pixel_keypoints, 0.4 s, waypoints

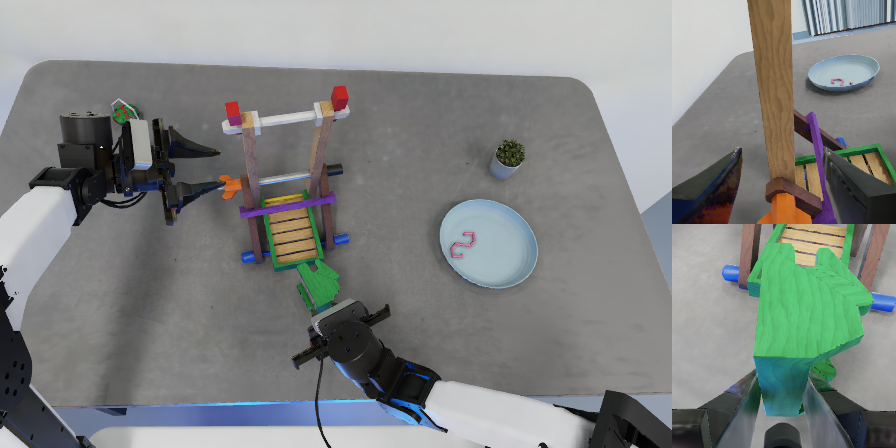R -22 143 788, -44 -37 82, 87 -39 29, 24. L -191 -86 741, 90 -10 42, 22 94 -25, 50. Camera 842, 8 -48 -88

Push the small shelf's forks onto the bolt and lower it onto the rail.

R521692500481632504492623495 L335420539416444534409386537
